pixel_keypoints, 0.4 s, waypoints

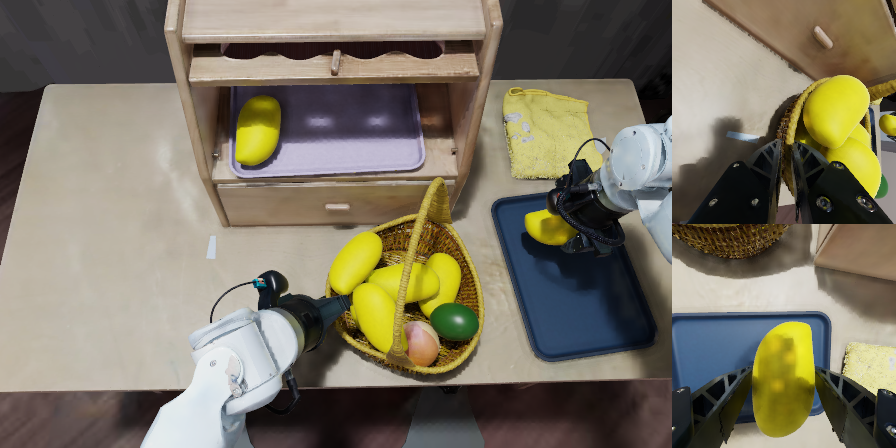R 368 3 857, -9 36 93, -12 -93 35, 61. L -8 130 809, 40 -9 91, 80 -45 -40, 11. Camera 870, 1 -41 -91

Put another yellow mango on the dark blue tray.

R770454538737527535727476529 L457659500500623503490630497
